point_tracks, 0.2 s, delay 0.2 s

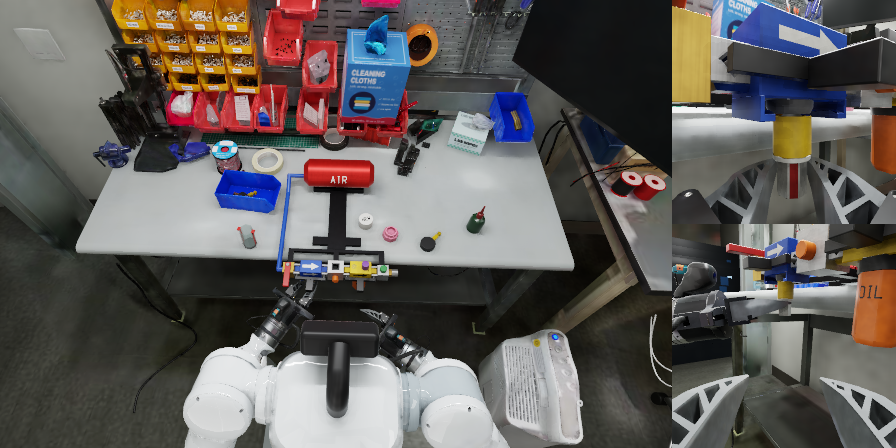R 67 281 1186, -80 -50 33, 60 -66 46, 45. L -70 171 1211, 58 -75 32, 81 48 -34, 18. Camera 1061, 1 -56 -83
0: (392.7, 342.1, 1.146)
1: (352.3, 326.5, 1.171)
2: (364.7, 309.8, 1.201)
10: (288.6, 312.7, 1.173)
11: (317.8, 283.6, 1.205)
12: (307.9, 277.0, 1.217)

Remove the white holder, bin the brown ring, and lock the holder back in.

0: (392.7, 342.1, 1.146)
1: (352.2, 326.7, 1.171)
2: (364.8, 309.7, 1.201)
10: (279.6, 303.5, 1.190)
11: (314.1, 282.2, 1.209)
12: (310.4, 277.3, 1.218)
